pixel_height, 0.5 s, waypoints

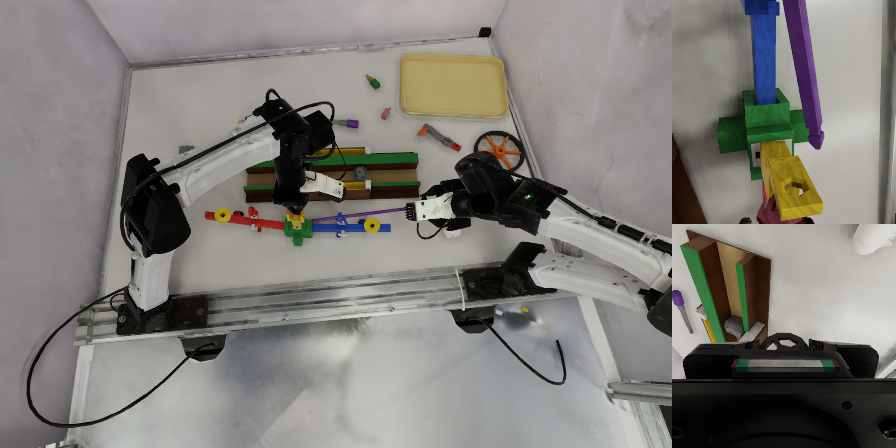R 192 772 336, -53 79 29, 13 42 -90, 45. L -99 755 328, 0 97 -23, -8 -22 -97, 22. Camera 885, -1 93 36, 100 2 0

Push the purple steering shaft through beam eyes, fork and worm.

R427206114501500501455 L294205143499501485496
